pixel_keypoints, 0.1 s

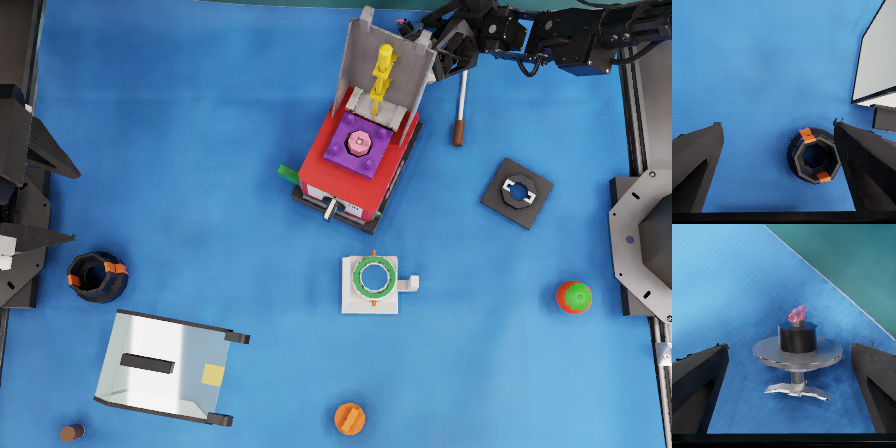R 109 -269 841, -67 -26 70, 65 -66 38, 67. L -265 -19 580, 49 20 85, 1 97 -23, 59. Camera 790, 1 -22 -97

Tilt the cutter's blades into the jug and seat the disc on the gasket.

R643224509555244508593194510 L121421500228533499236411501
